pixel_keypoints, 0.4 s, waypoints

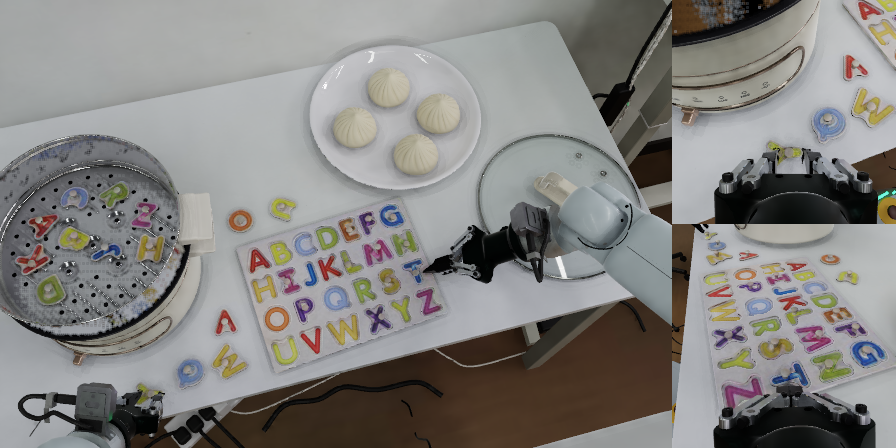R 153 79 1127, -72 30 63, -3 -91 41, 0. L -286 264 1027, 4 -6 100, 100 8 -4, 25. Camera 1071, 0 -42 -91

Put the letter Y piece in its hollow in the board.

R651542502592580502591564502 L288795512332756511300753511
